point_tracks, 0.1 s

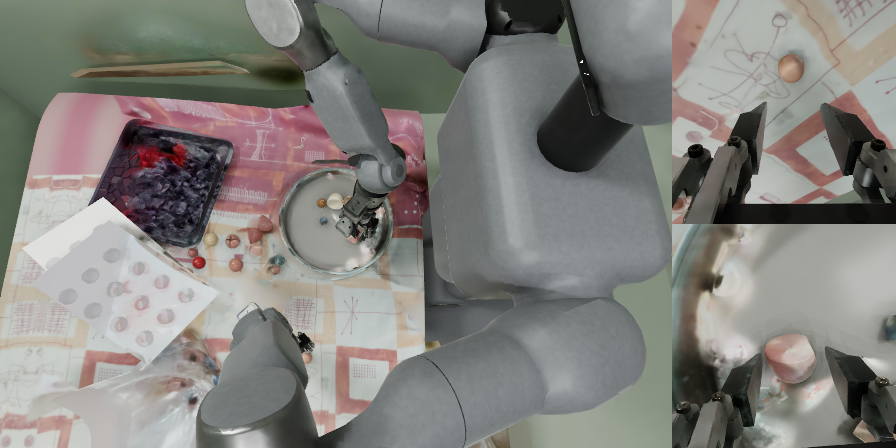R 46 28 1072, -15 47 87, -81 -57 16, 51. L -78 313 922, 14 42 90, 73 -66 19, 42. Camera 1064, 0 -29 -96
0: (362.2, 212.4, 0.967)
1: (363.8, 241.7, 1.066)
2: (342.3, 226.8, 1.078)
10: (289.4, 351.9, 0.814)
11: (312.1, 348.9, 0.928)
12: (292.4, 368.2, 0.916)

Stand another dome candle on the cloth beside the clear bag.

0: (362.1, 213.1, 0.969)
1: (364.1, 242.7, 1.067)
2: (342.1, 227.5, 1.079)
10: (288.9, 351.8, 0.808)
11: (311.9, 349.0, 0.922)
12: (291.9, 368.4, 0.910)
